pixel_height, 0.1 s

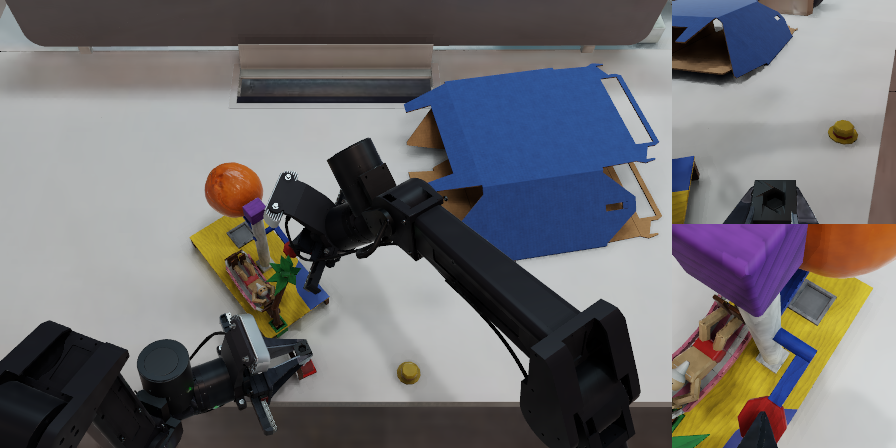R -58 752 441, -63 75 20, 30 0 95, 0. L -53 797 302, 90 16 42, 42 0 -91, 20. Camera 867, -1 85 53, 100 1 0

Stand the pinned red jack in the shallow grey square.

R298245113499501499501 L300350076500500500480
